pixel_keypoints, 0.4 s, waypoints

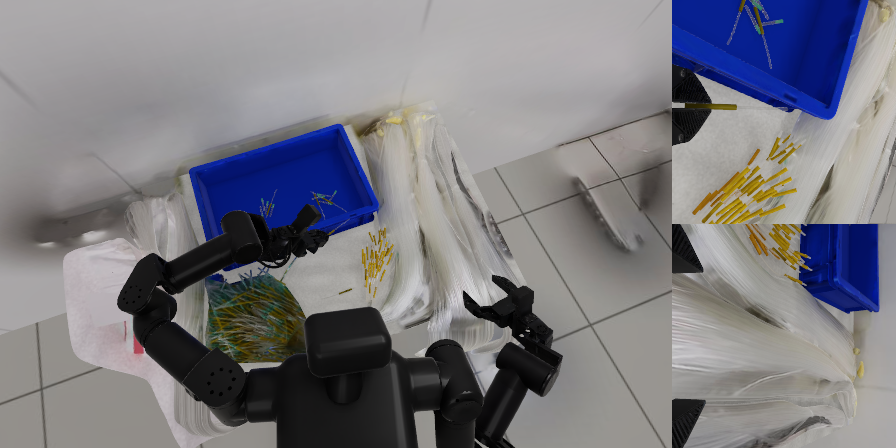R 426 180 1172, -39 -47 79, 89 -40 20, 103. L -39 43 1211, 50 -4 86, 62 71 -33, 4. Camera 1297, 1 -38 -92

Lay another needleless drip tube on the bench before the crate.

L469554542489553543486548540
